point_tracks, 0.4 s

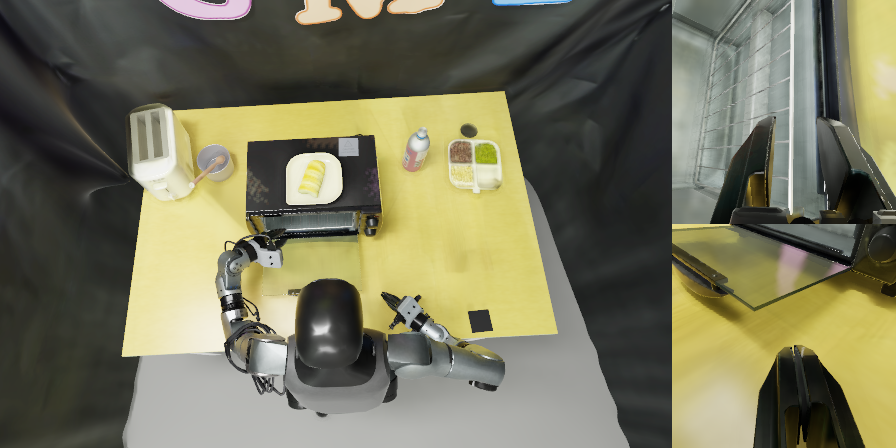R 134 197 1095, -71 -51 48, 67 -70 24, 0. L -146 33 1109, 70 -37 61, 4 87 48, 25. Camera 1149, -1 -34 -94
0: (420.4, 323.3, 1.037)
1: (382.6, 298.3, 1.092)
2: (387.2, 292.9, 1.097)
10: (247.6, 253.8, 1.036)
11: (284.4, 242.7, 1.120)
12: (282.7, 228.8, 1.099)

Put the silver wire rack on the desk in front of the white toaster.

10: (251.0, 251.2, 1.042)
11: (287.3, 240.2, 1.127)
12: (285.7, 226.7, 1.105)
